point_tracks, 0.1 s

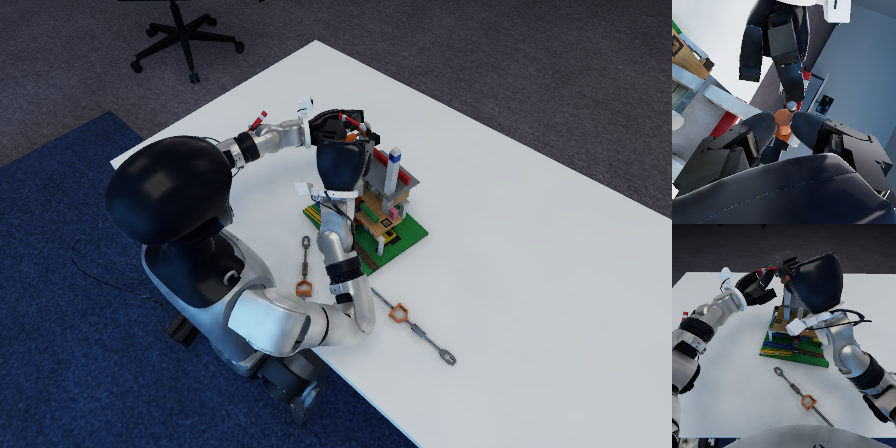R 20 -156 788, 21 -52 82, -28 -84 -46, 11, tips -12 75 127, -12 94 124, -49 43 59. L 33 -198 839, 51 22 -83, 80 -48 36, 5, tips 4 76 123, 6 87 129, 46 40 57. Camera 794, 0 -58 -81
0: (333.0, 167.6, 0.689)
1: (348.8, 149.2, 0.795)
2: (344.4, 133.7, 0.781)
3: (-0.012, 0.075, 0.127)
4: (-0.012, 0.094, 0.124)
5: (-0.049, 0.043, 0.059)
10: (323.5, 124.4, 0.939)
11: (357.0, 123.5, 0.844)
12: (347.3, 128.3, 0.835)
13: (0.004, 0.076, 0.123)
14: (0.006, 0.087, 0.129)
15: (0.046, 0.040, 0.057)

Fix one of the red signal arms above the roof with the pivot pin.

0: (334.1, 167.0, 0.689)
1: (349.0, 145.7, 0.792)
2: (346.2, 135.9, 0.783)
4: (-0.012, 0.095, 0.124)
10: (323.5, 124.5, 0.939)
11: (356.0, 124.0, 0.843)
12: (348.2, 127.8, 0.836)
14: (0.006, 0.088, 0.129)
